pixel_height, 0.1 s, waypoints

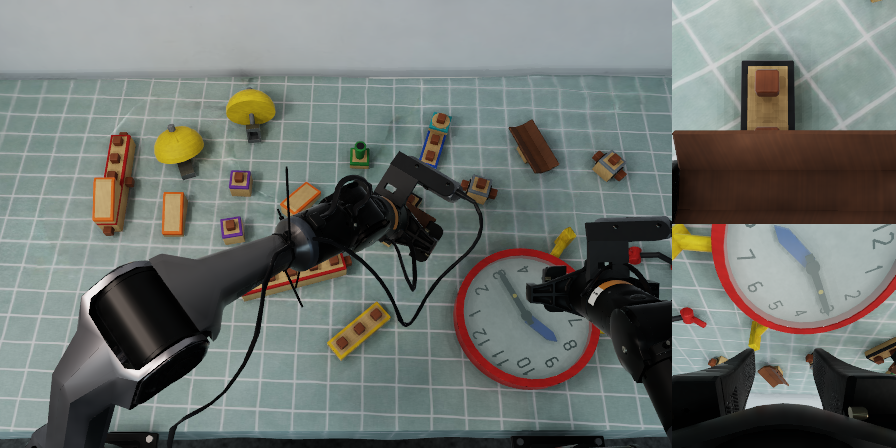R 296 714 238, 3 85 52, -100 4 -1, 46. L 92 786 353, 33 86 39, 80 -4 -59, 92. Camera 852, 0 92 40, 100 0 0

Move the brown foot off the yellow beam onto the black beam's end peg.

R573273146503500500501 L397219064500500500459
